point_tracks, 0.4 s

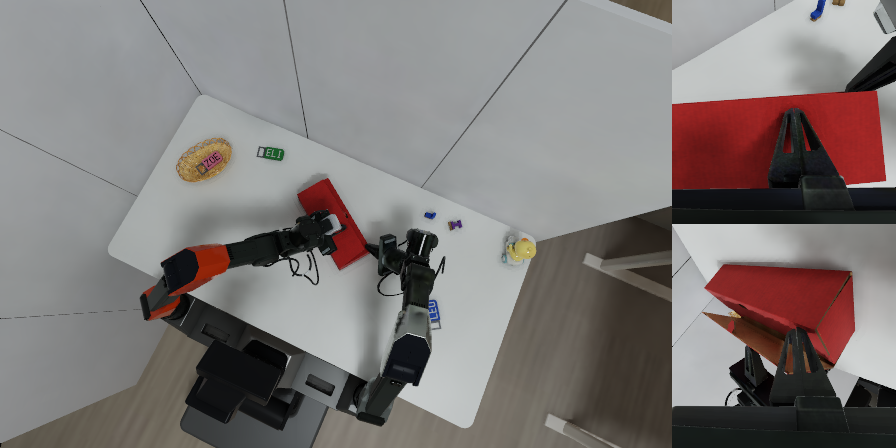R 94 65 1034, -59 -28 76, 0 94 35, 0. L 18 10 1013, 75 -23 62, 42 89 -18, 0. Camera 1103, 0 -20 -98
0: (399.0, 261.9, 0.943)
1: (369.0, 243.6, 1.031)
2: (368.8, 250.0, 1.038)
10: (308.5, 238.4, 0.938)
11: (344.1, 230.9, 1.011)
12: (341.0, 224.6, 1.014)

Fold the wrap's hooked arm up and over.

0: (398.0, 262.1, 0.949)
1: (368.4, 244.9, 1.039)
2: (368.2, 251.3, 1.045)
10: (309.9, 237.5, 0.947)
11: (344.6, 230.2, 1.021)
12: (341.6, 223.9, 1.025)
